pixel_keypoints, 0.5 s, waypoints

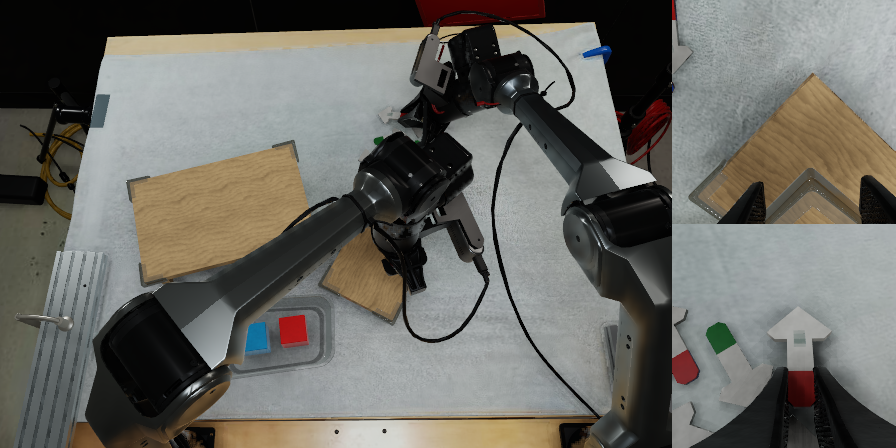R 119 -176 936, -58 9 81, 30 -90 32, 12. L 78 35 773, 6 35 94, 32 88 -34, 44. Camera 837, -2 -36 -93

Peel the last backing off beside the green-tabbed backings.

R623310499566348498569333494 L563499507559556515555535496
